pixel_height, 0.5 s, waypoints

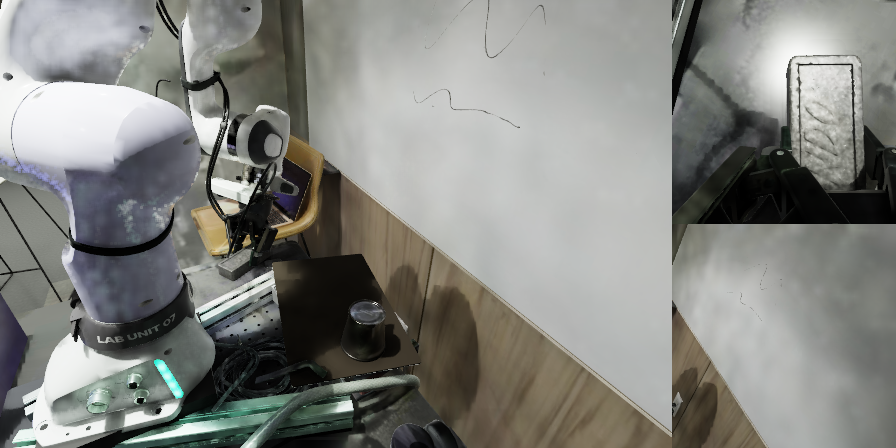R -217 479 679, -23 91 -35, -83 0 55, 50. Camera 499, 0 49 87, 100 0 0

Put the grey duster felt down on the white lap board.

R242244060500500500460
